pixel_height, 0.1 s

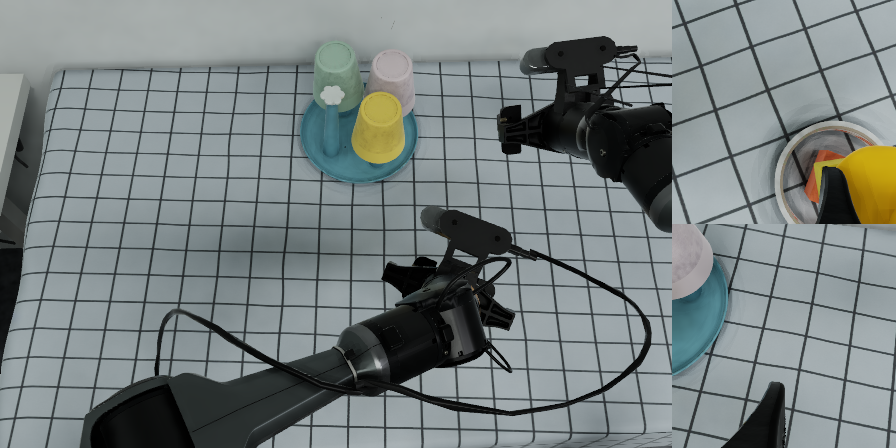R 248 662 441, -11 77 63, 99 1 16, 83. L 135 723 247, 20 87 46, 92 0 -40, 42. Camera 845, 0 91 41, 100 0 0

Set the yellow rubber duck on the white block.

R538118183500500500501 L450284122500500500531
